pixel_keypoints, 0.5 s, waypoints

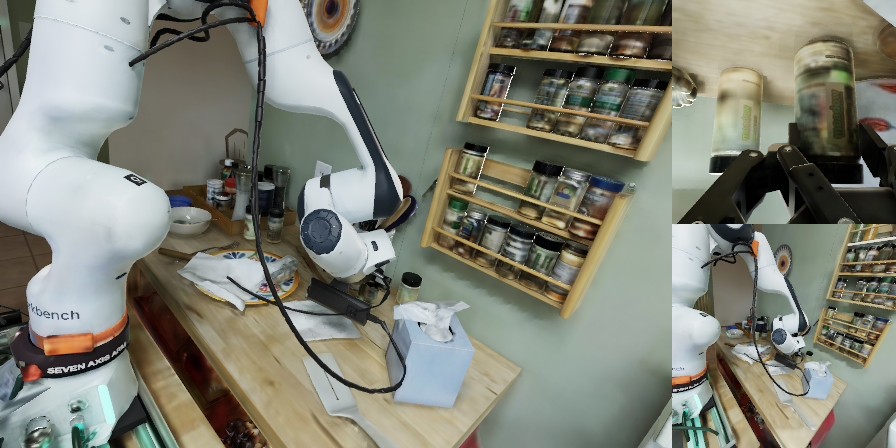R 78 137 864, 30 38 88, -84 -33 43, 48. Camera 514, 17 -91 -37

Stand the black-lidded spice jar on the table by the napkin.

R518570497537595506526588487
